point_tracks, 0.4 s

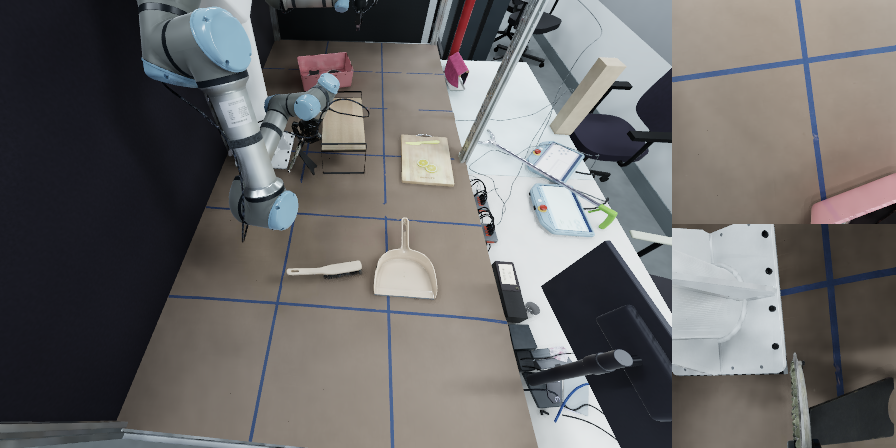R -150 -347 1236, -42 46 79, 90 35 27, 12. L 140 -1189 1734, 0 52 85, -20 84 -51, 87. Camera 1014, -1 -56 -83
0: (310.8, 123.0, 1.141)
1: (297.7, 141.9, 1.231)
2: (304.6, 145.0, 1.240)
10: (360.5, 3.9, 1.631)
11: (357.7, 31.6, 1.706)
12: (360.6, 23.0, 1.761)

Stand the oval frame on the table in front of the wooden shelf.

0: (315.7, 100.7, 1.227)
1: (304.0, 121.4, 1.315)
2: (308.2, 123.1, 1.321)
10: (360.5, 3.9, 1.631)
11: (357.6, 31.6, 1.706)
12: (360.6, 22.9, 1.761)
